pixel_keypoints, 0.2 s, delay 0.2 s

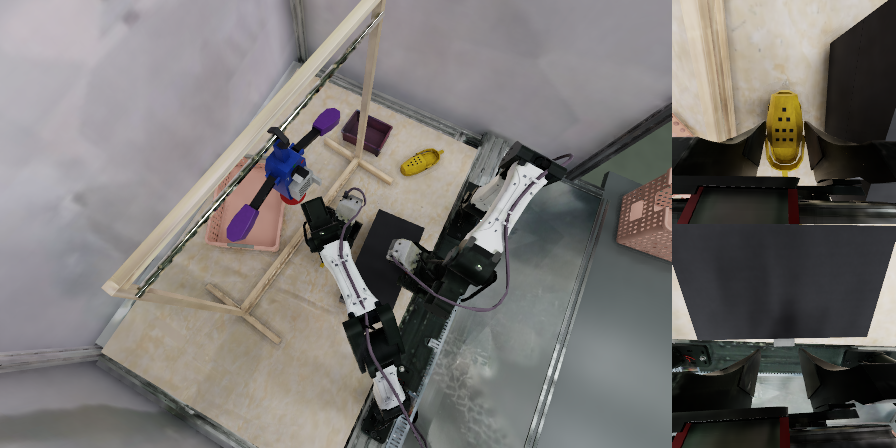R 206 138 880, -46 8 89, 41 -86 29, 63. L 6 40 999, 27 -15 95, 87 45 -18, 61. Camera 1007, 0 -31 -95

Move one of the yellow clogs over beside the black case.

R612583500573598501583559499 L490532523504524528492515517
